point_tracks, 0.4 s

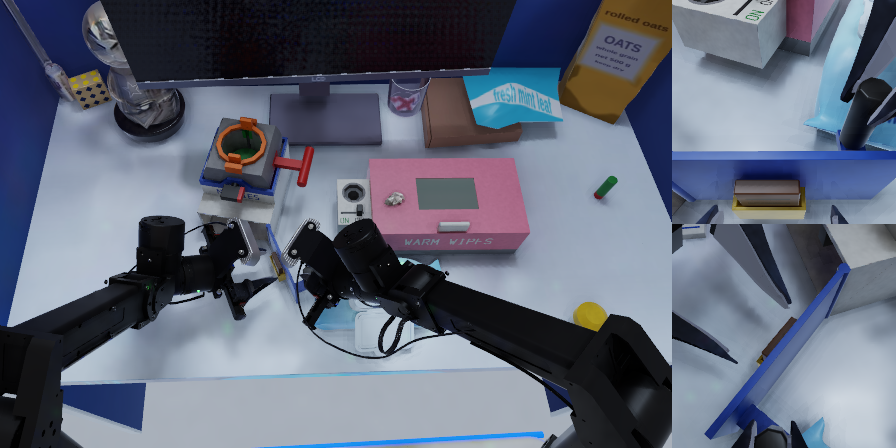R -45 78 828, -63 -1 77, 51 -75 41, 17. L -119 70 858, 79 -7 61, 40 81 -42, 53. Camera 851, 2 -46 -89
0: (357.7, 279.3, 0.735)
1: (301.9, 281.8, 0.821)
2: (314.1, 263.7, 0.836)
10: (195.7, 275.1, 0.784)
11: (272.1, 284.8, 0.842)
12: (257.2, 247.7, 0.873)

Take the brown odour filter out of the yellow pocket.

0: (357.7, 279.4, 0.735)
1: (304.3, 278.2, 0.824)
2: (311.7, 267.3, 0.833)
10: (203.6, 273.2, 0.792)
11: (278.6, 282.2, 0.852)
12: (262.7, 245.0, 0.882)
